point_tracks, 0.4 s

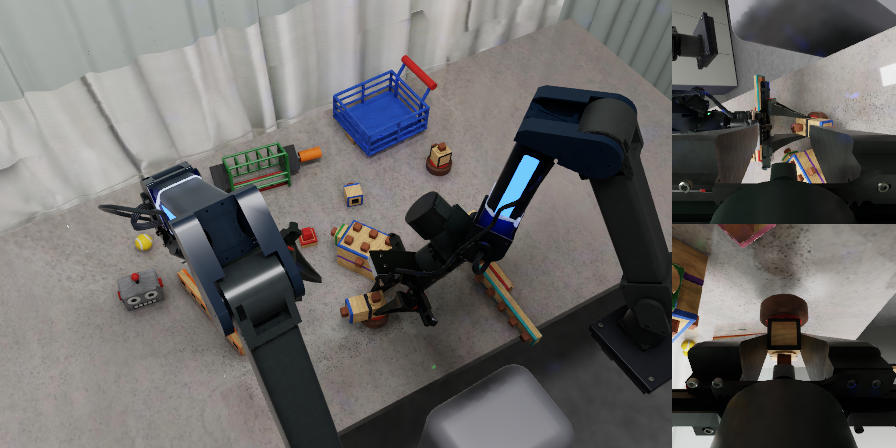R 68 130 1103, -69 57 43, 28 77 -58, 31. L -44 89 939, 78 39 49, -62 60 52, 45. Camera 1037, -1 -59 -81
0: (432.5, 263.2, 1.051)
1: (372.7, 290.3, 1.118)
2: (382.3, 316.3, 1.088)
10: (231.2, 256.3, 0.880)
11: (291.1, 299.7, 0.956)
12: (318.6, 274.3, 0.922)

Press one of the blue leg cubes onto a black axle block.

0: (432.2, 269.3, 1.062)
1: (377.1, 303.9, 1.122)
2: (380.9, 314.1, 1.110)
10: (231.2, 256.3, 0.880)
11: (290.9, 299.9, 0.956)
12: (318.9, 274.1, 0.922)
